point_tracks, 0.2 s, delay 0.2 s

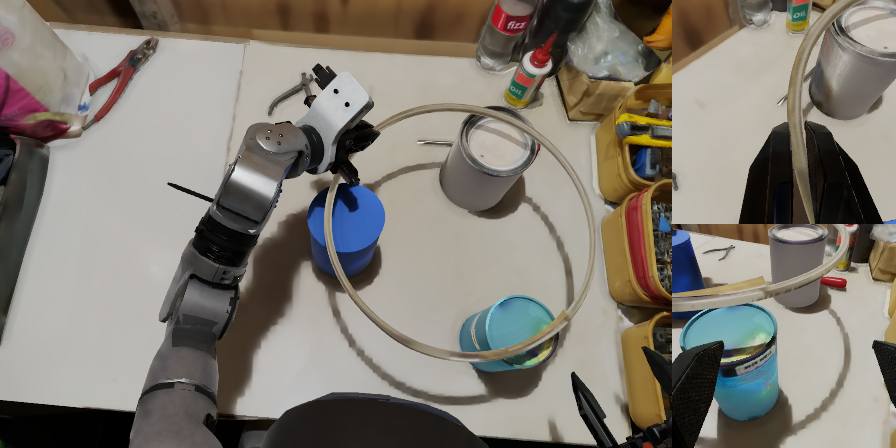R 302 158 536, -30 -78 55, 95 -29 11, 82. L 47 -119 630, 69 -28 67, 59 75 -30, 7. Camera 732, 0 -32 -95
0: (690.0, 488.4, 0.470)
1: (571.1, 385.1, 0.530)
2: (654.7, 354.8, 0.541)
10: (303.9, 146.8, 0.550)
11: (379.4, 138.1, 0.626)
12: (366.5, 123.5, 0.634)

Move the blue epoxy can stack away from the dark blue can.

0: (690.0, 488.5, 0.470)
1: (571.0, 385.3, 0.530)
2: (654.5, 354.9, 0.541)
10: (312.5, 157.6, 0.577)
11: (382.1, 145.6, 0.654)
12: (373.1, 134.8, 0.660)
